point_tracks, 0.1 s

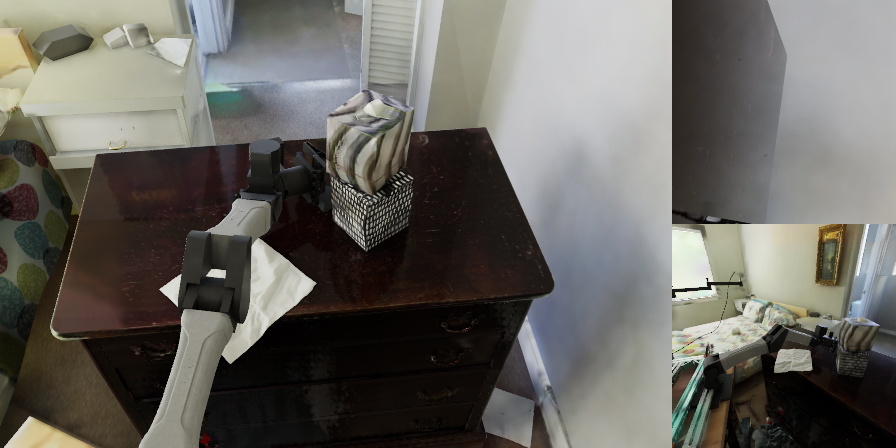R 33 -86 1156, 85 -26 45, 10 -77 -64, 58. Camera 860, 0 -67 -74
0: (299.8, 195.7, 1.103)
1: (350.1, 196.8, 1.181)
2: (354.7, 165.2, 1.131)

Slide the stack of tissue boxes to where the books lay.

0: (294.7, 186.0, 1.095)
1: (344.9, 189.9, 1.179)
2: (346.2, 148.5, 1.127)
